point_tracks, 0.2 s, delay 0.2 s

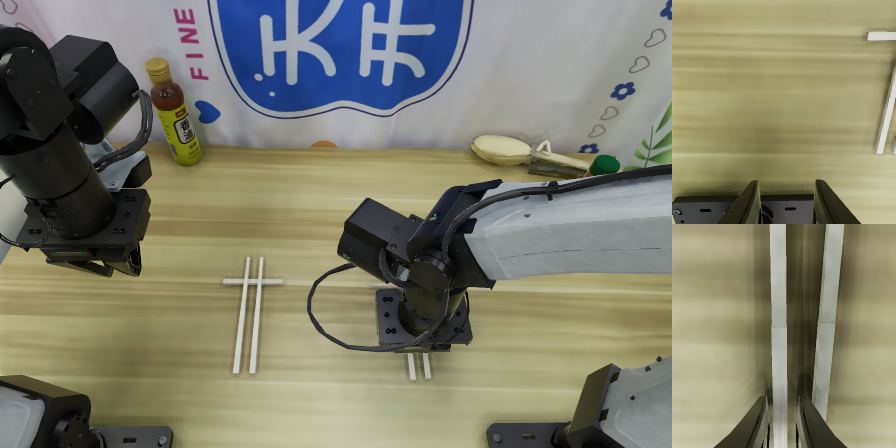R 97 152 560, -1 58 81, 100 -1 2, 16. L -235 44 474, -2 60 80, 100 0 3, 27. Camera 555, 2 -60 -80
0: (427.9, 301.9, 0.462)
1: (397.3, 342.8, 0.560)
2: (425.4, 342.3, 0.560)
10: (67.7, 192.0, 0.378)
11: (141.6, 264.6, 0.475)
12: (98.1, 264.8, 0.473)

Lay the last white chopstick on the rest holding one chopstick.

0: (434.0, 294.5, 0.445)
1: (394.1, 331.9, 0.545)
2: (421.7, 332.3, 0.548)
10: (67.6, 192.0, 0.378)
11: (141.6, 264.5, 0.475)
12: (97.8, 264.7, 0.473)
